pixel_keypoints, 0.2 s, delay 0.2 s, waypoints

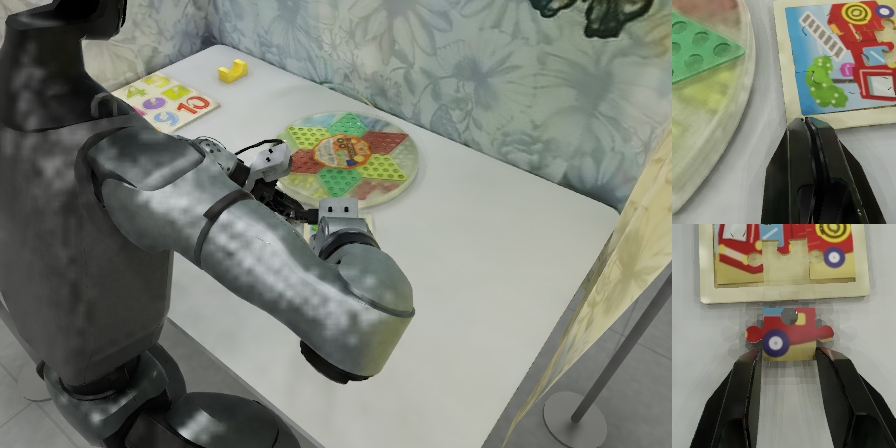R 4 72 717, 2 21 98, 100 4 -3, 28. L -56 -14 827, 82 47 33, -11 69 -71, 0. Camera 579, 0 -72 -70

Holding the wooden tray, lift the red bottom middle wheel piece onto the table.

R501577493488589494519591494 L399433504462497505464485505
